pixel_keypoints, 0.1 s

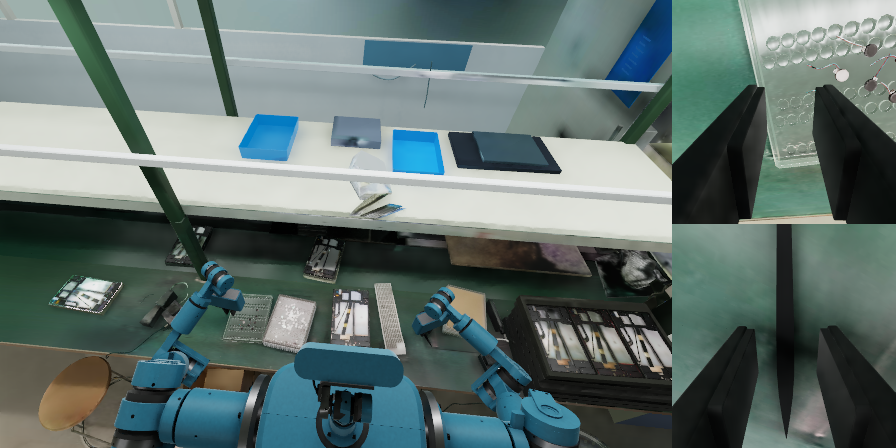R 366 442 1274, -3 67 74, 93 -26 27, 26. L -424 351 1247, -2 68 74, 98 17 -13, 20. Camera 1252, 2 -67 -74

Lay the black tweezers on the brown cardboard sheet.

R596642502585663503592659500 L389608501399632501393628500
